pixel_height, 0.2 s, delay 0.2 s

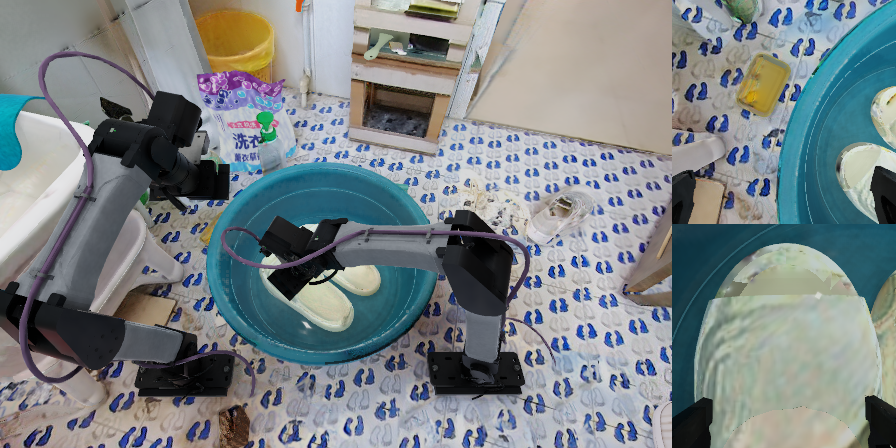R -90 747 383, -31 91 28, 63 -2 78, 70. L -261 557 469, -2 90 44, 100 1 3, 90. Camera 855, 1 82 57, 100 -1 0

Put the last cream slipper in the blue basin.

R291276093500499503459 L201190298
